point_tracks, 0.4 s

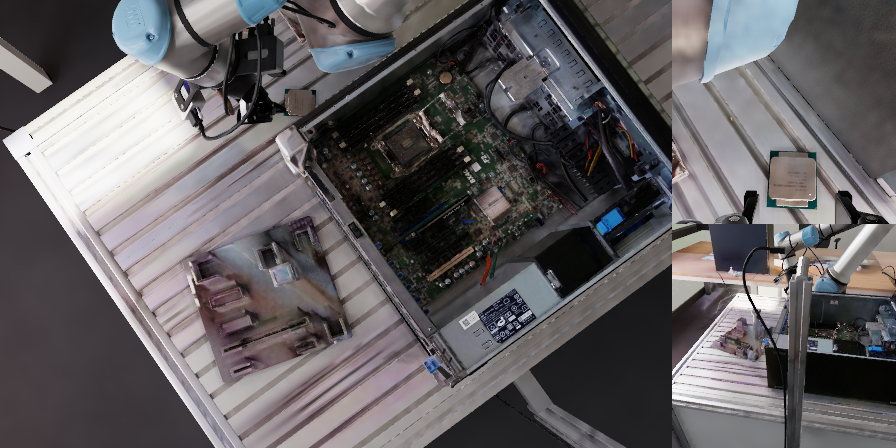R -91 -205 1034, 40 7 91, -1 100 -7, 51. Camera 1092, 0 -7 -100
0: (234.4, 69.5, 0.924)
1: (276.9, 68.2, 1.036)
2: (276.2, 113.8, 1.031)

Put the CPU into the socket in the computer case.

0: (235.6, 70.3, 0.935)
1: (278.5, 70.0, 1.047)
2: (276.7, 115.3, 1.042)
